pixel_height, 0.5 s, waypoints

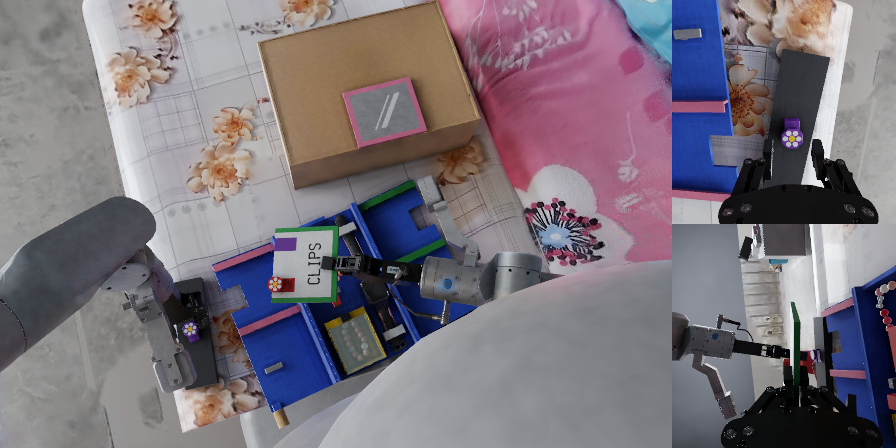R -8 875 181, -95 26 18, 26 97 -1, 5. L -227 950 103, 10 97 -24, -93 0 -37, 35. Camera 1026, 0 96 26, 100 0 0

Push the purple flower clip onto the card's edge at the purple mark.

R331264151500500500495 L189328044500500500496
